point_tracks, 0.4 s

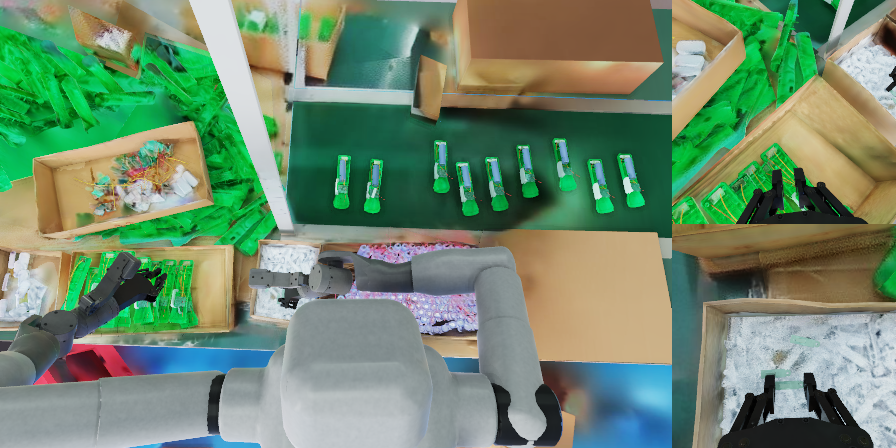R -138 179 1163, -50 24 83, 3 -96 29, 27. L -407 117 1046, 43 -35 83, 80 57 -18, 12. Camera 1210, 0 -29 -96
0: (302.9, 287.6, 1.063)
1: (281.7, 302.5, 1.156)
2: (283.0, 284.2, 1.170)
10: (117.4, 299.7, 0.946)
11: (165.7, 278.7, 1.043)
12: (155.6, 270.5, 1.049)

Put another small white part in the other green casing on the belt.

0: (311.8, 275.8, 1.006)
1: (289.5, 286.4, 1.104)
2: (290.2, 278.3, 1.110)
10: (117.4, 299.5, 0.946)
11: (165.6, 278.6, 1.043)
12: (155.7, 270.5, 1.049)
